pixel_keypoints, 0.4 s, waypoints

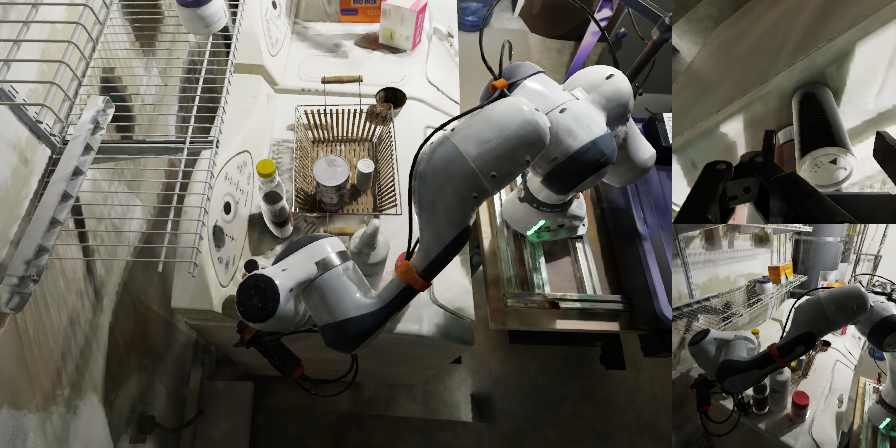R -47 182 909, 18 23 96, -77 -58 28, 75. Camera 965, -1 -45 -89

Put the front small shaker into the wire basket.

R465620505489639510469615498
